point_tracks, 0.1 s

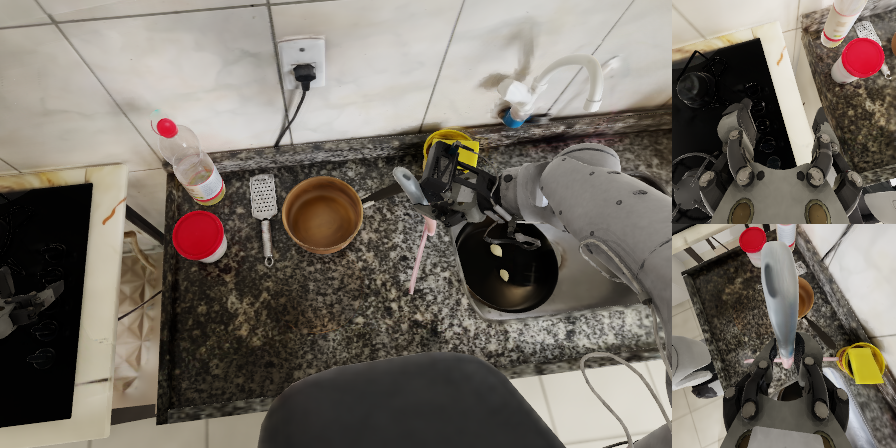R 143 -40 692, -73 2 68, 32 -87 37, 24. L -526 103 709, 10 -47 88, 99 13 -5, 78. Camera 908, 0 -37 -93
0: (489.6, 195.8, 0.610)
1: (416.9, 211.9, 0.683)
2: (423.1, 189.9, 0.700)
10: (-25.7, 330.9, 0.603)
11: (62.0, 286.6, 0.706)
12: (8.5, 279.0, 0.711)

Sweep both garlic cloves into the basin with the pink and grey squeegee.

0: (461.6, 189.6, 0.616)
1: (396.2, 190.0, 0.699)
2: (401.3, 181.1, 0.706)
10: (-26.0, 330.9, 0.603)
11: (62.0, 286.7, 0.706)
12: (8.1, 279.0, 0.711)
